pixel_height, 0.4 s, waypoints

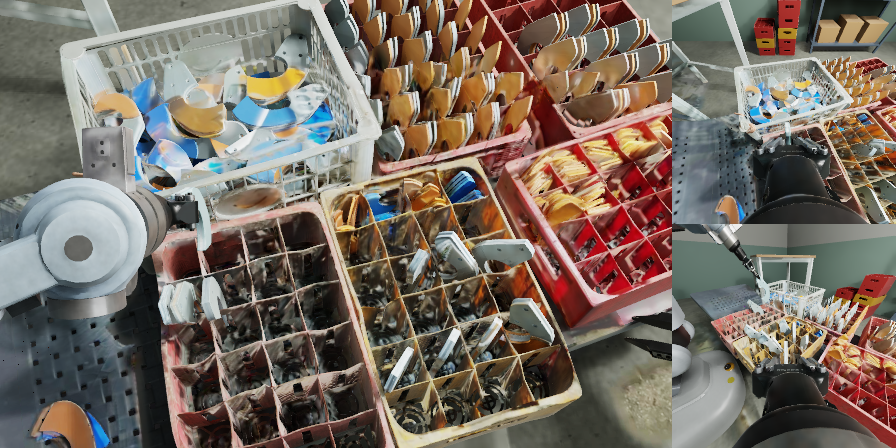R 380 727 235, -72 57 40, 49 0 87, 30. L -198 656 378, 0 82 58, 100 -1 2, 12. Camera 987, 0 88 47, 100 0 0

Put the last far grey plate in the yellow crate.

R638331260500500500501 L292220320500532501488
